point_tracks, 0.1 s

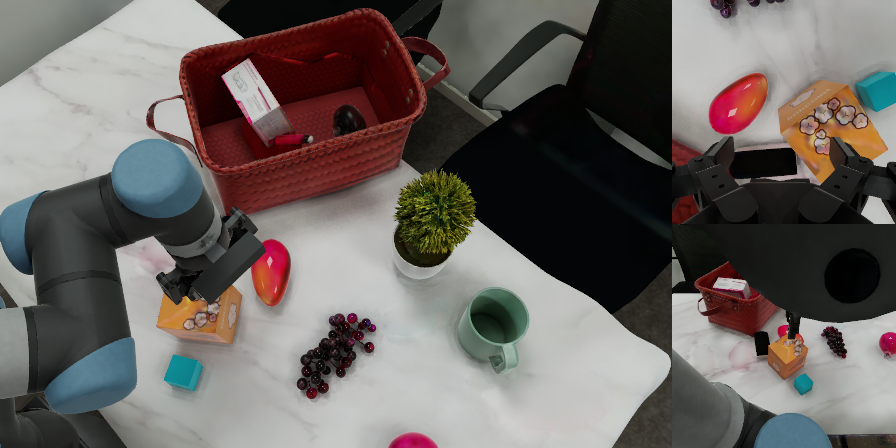R -166 67 813, 3 40 92, -69 67 -27, 85. Camera 896, 0 -45 -89
0: (198.0, 239.6, 0.703)
1: (246.1, 245.8, 0.828)
2: (191.2, 296.9, 0.799)

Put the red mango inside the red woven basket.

0: (235.8, 211.8, 0.718)
1: (284.9, 237.7, 0.833)
2: (215.0, 260.2, 0.820)
